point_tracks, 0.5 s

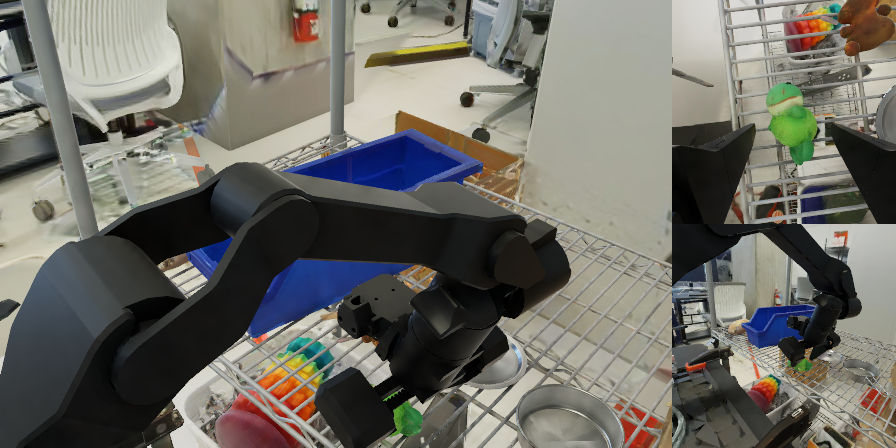R 56 175 618, -22 63 74, 78 -34 52, 71. Camera 509, 0 -84 -54
0: (436.5, 344.2, 0.529)
1: (357.8, 430.0, 0.594)
2: (428.0, 383.7, 0.642)

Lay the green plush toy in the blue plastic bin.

0: (434.7, 348.4, 0.531)
1: (356.8, 432.9, 0.597)
2: (425.5, 387.6, 0.644)
